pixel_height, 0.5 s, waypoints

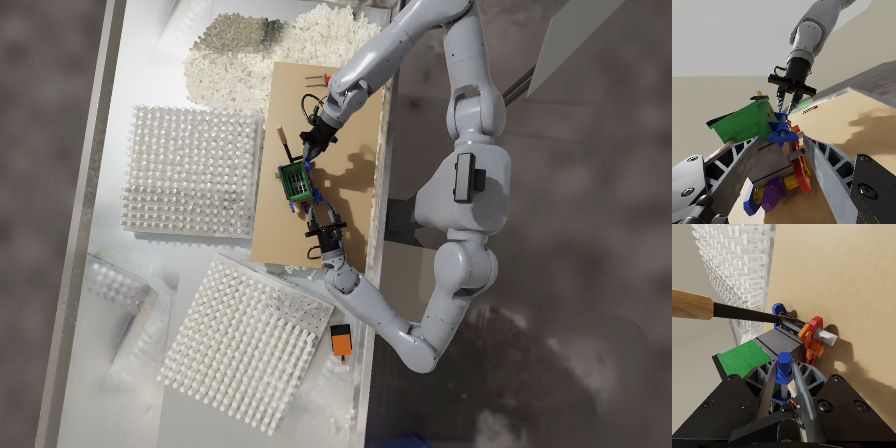R -93 980 275, -50 63 -59, 68 71 19, 16. L -57 987 130, -28 -2 96, 85 46 26, 52. Camera 1167, 0 100 7, 100 0 0

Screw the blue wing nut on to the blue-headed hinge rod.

R307159187500500500484 L318202181498500501501
